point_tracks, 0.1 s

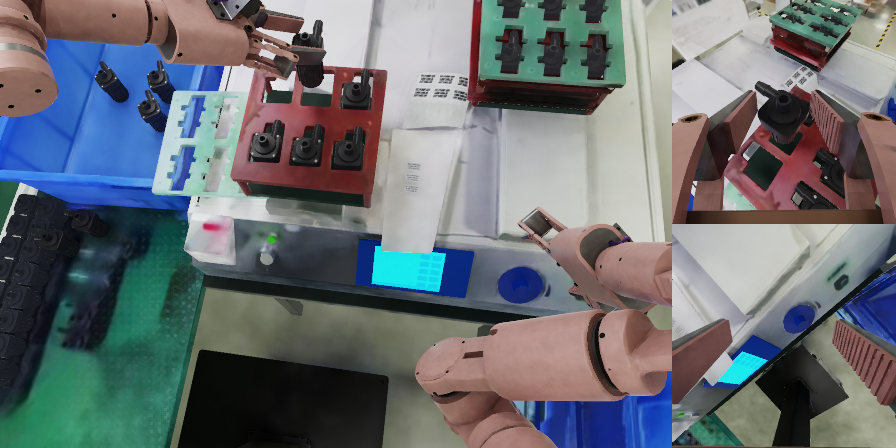R 282 48 619, 12 4 99, 63 77 -11, 81. L -40 -230 593, 72 -17 68, 49 82 -31, 49. Camera 875, -7 -33 -94
0: (588.8, 265.1, 0.500)
1: (525.1, 231.0, 0.625)
2: (577.6, 291.3, 0.614)
10: (219.8, 29.9, 0.511)
11: (317.4, 59.6, 0.582)
12: (291.9, 21.6, 0.603)

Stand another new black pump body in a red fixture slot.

0: (588.6, 265.1, 0.500)
1: (524.9, 231.1, 0.625)
2: (577.4, 291.3, 0.614)
10: (223.3, 38.0, 0.522)
11: (311.1, 53.4, 0.598)
12: (301.5, 39.1, 0.606)
